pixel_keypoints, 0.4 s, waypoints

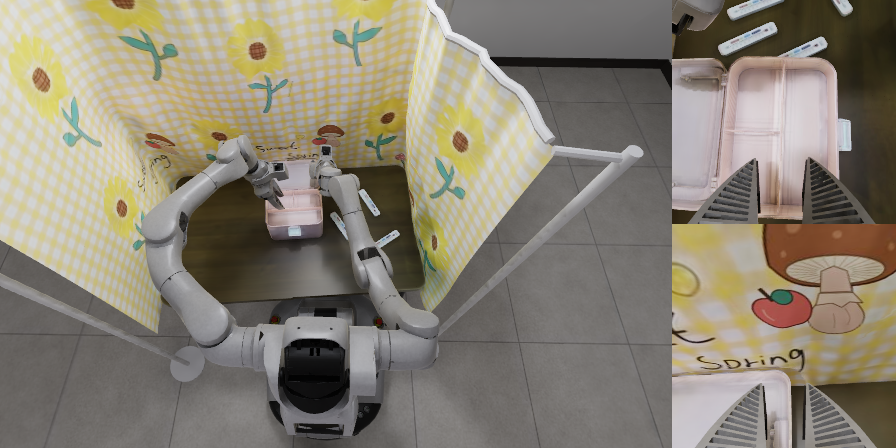R -66 -243 1543, -15 -32 94, 99 -1 15, 38. L -206 -86 1437, 26 41 88, 13 88 -45, 46. Camera 1425, 1 -47 -88

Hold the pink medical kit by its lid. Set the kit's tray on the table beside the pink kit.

R486414500473406500491406501 L431439502444474502444455499
